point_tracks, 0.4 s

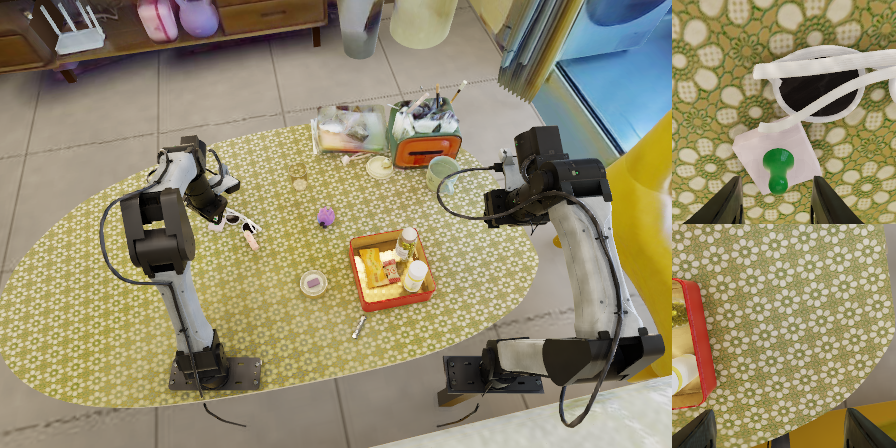R 330 -17 813, 1 19 98, 100 -7 0, 59. L -326 -20 1085, 1 50 87, 81 50 -30, 33. Camera 977, -1 -49 -87
0: (529.4, 200.9, 0.695)
1: (482.3, 216.9, 0.813)
2: (521.9, 214.2, 0.813)
10: (199.5, 191.0, 0.981)
11: (220.5, 221.6, 1.077)
12: (206.0, 211.7, 1.093)

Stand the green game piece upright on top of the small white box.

0: (529.4, 200.9, 0.695)
1: (482.2, 216.9, 0.813)
2: (522.0, 214.2, 0.813)
10: (186.4, 168.2, 0.897)
11: (210.6, 203.4, 0.994)
12: (194.8, 192.7, 1.010)
